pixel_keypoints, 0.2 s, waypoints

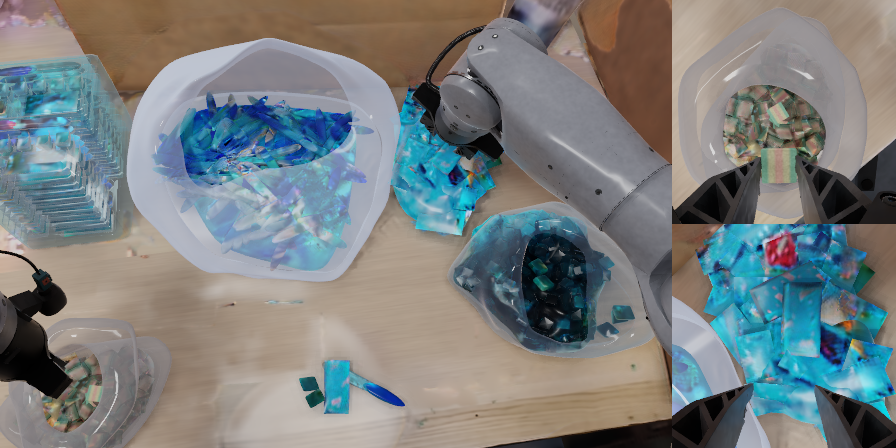R 164 -124 857, 0 15 99, 77 62 -10, 36. L -339 177 679, 0 47 88, 82 50 -27, 20. Camera 843, 0 -47 -88

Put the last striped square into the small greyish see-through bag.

R626336500595361500623392500 L162681500225735501206711499
